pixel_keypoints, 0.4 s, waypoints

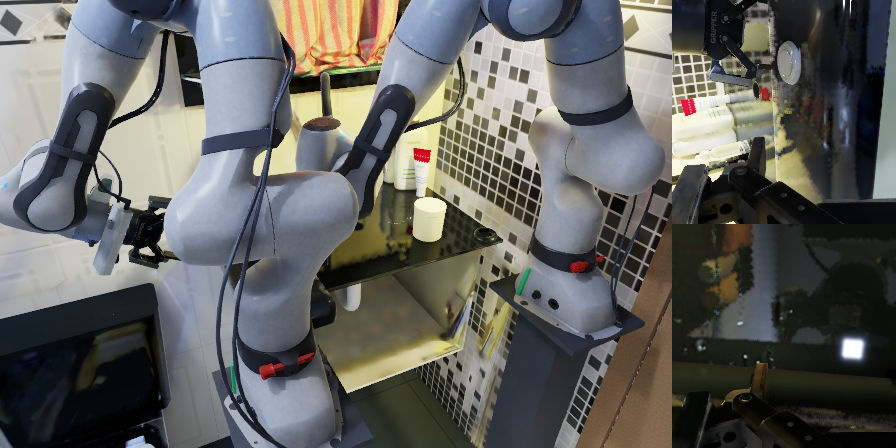R -69 84 1097, -12 79 60, 43 59 -68, 88. L -308 32 1010, 80 22 56, -43 86 28, 88. Camera 836, 0 -86 -51

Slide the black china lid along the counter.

R483487502469527503489571504 L299526512353567510364501504
